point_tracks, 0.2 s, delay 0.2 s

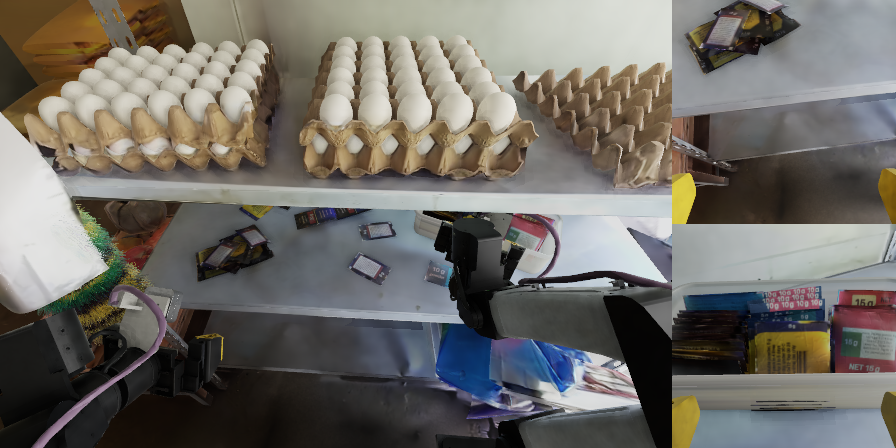R 291 26 618, 47 -40 79, 88 33 -35, 94. L -237 174 471, 16 -10 98, 98 10 -15, 93. Camera 598, -4 -68 -73
0: (472.4, 266.8, 0.523)
1: (450.6, 227.4, 0.638)
2: (509.0, 246.6, 0.598)
10: (115.6, 383.7, 0.353)
11: (217.0, 342.1, 0.462)
12: (150.7, 330.6, 0.479)

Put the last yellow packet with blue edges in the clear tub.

0: (472.7, 270.9, 0.518)
1: (451.6, 230.6, 0.633)
2: (510.9, 250.3, 0.591)
10: (115.6, 383.8, 0.353)
11: (217.4, 342.2, 0.462)
12: (150.5, 330.6, 0.479)
